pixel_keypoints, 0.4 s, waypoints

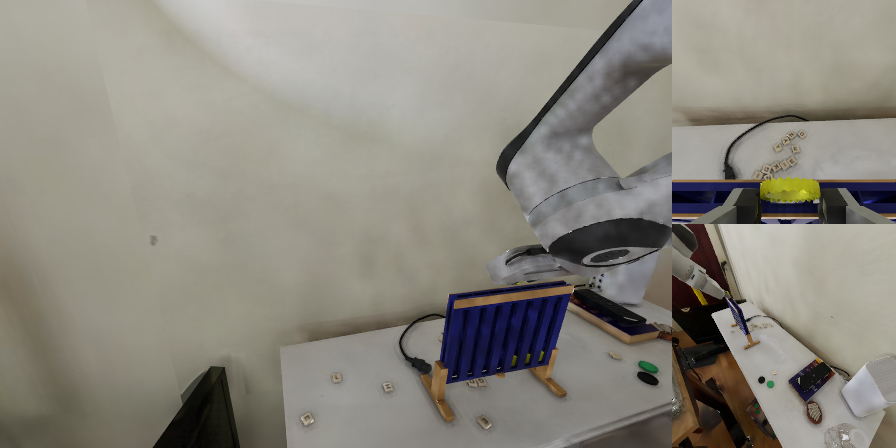R 346 100 503, -12 54 83, 98 -7 18, 31. Camera 531, 0 -95 -31

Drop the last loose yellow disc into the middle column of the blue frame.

R740536500674582501695579500
